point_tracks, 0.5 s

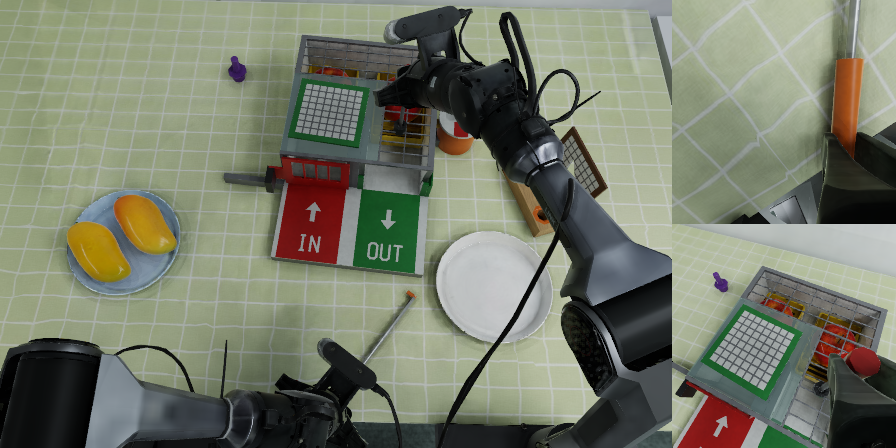R 103 -204 757, -24 -32 92, 94 -30 14, 19. L -12 271 789, 11 25 96, 77 58 -24, 16. Camera 850, 0 -38 -92
0: (445.7, 86.1, 0.647)
1: (396.7, 82.2, 0.754)
2: (422.3, 74.9, 0.760)
10: (316.0, 417.2, 0.674)
11: (337.4, 417.9, 0.785)
12: (318.6, 401.6, 0.793)

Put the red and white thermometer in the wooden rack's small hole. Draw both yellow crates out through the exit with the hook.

0: (462.4, 68.5, 0.611)
1: (414.9, 65.5, 0.720)
2: (431.7, 61.1, 0.723)
10: (316.0, 417.2, 0.674)
11: (333.2, 414.3, 0.787)
12: (322.6, 405.2, 0.792)
